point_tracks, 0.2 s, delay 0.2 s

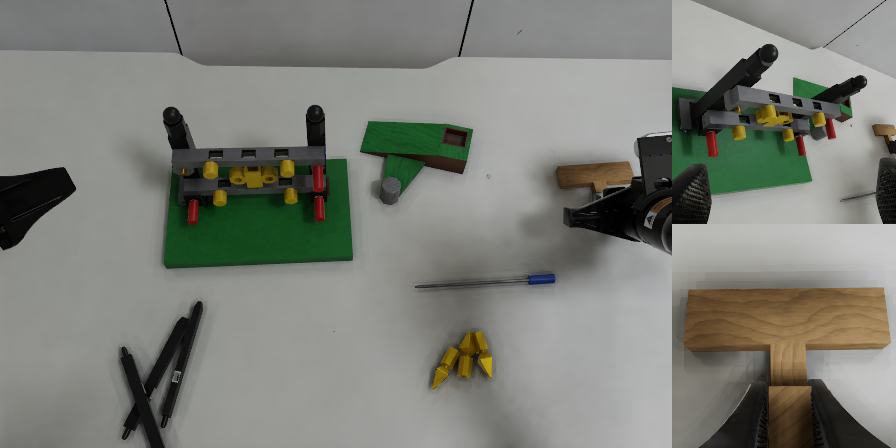R 340 -30 783, -4 -21 98, 100 -7 3, 16. L -250 -25 522, 56 -42 72, 73 -16 -66, 70. Camera 700, 0 -47 -89
0: (662.0, 219.8, 0.666)
1: (594.9, 200.9, 0.783)
2: (623.1, 198.8, 0.784)
10: (-121.2, 260.2, 0.436)
11: (58.4, 182.4, 0.492)
12: (13.3, 203.2, 0.551)

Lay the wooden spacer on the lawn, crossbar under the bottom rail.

0: (675.3, 200.9, 0.619)
1: (607.9, 181.8, 0.735)
2: (624.7, 180.6, 0.736)
10: (-121.1, 260.2, 0.436)
11: (58.8, 182.4, 0.492)
12: (13.3, 203.3, 0.552)
